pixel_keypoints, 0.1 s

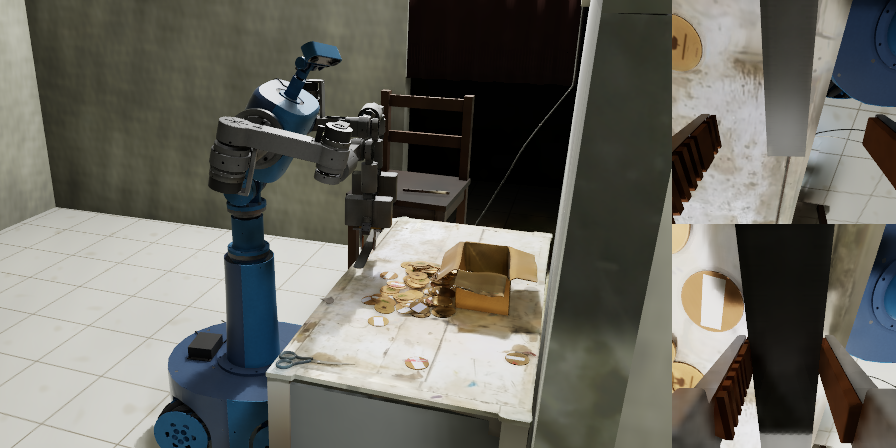R 96 64 2010, 0 94 34, -98 -7 20, 29. L 119 -14 2102, 0 94 34, -98 -7 19, 64. Base. Head -23 60. Camera 841, 0 -94 -34

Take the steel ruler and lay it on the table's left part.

R533475501535532503529531500 L538439500525492499549495500 B500500500 E500500
